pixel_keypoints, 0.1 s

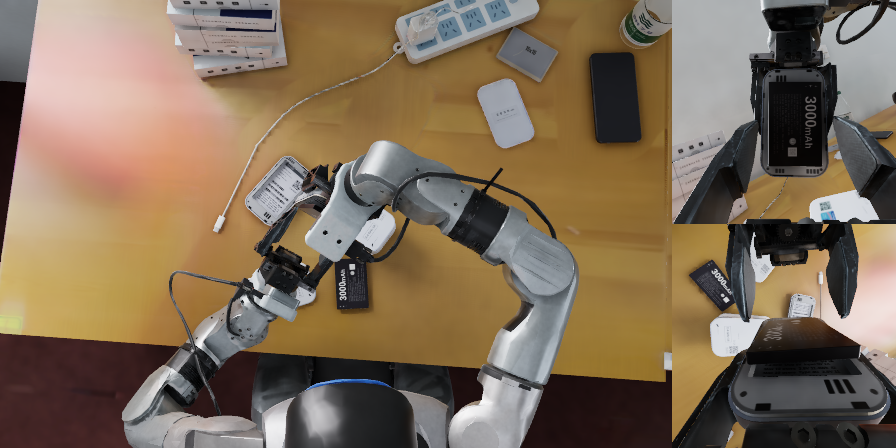R -9 -29 939, -38 15 91, -81 -53 -25, 62. L -28 4 933, 54 -74 -41, 84 47 26, 59. Camera 1115, 0 -14 -99

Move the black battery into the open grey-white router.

R532438500514486498473446502 L434602497508526498453481496
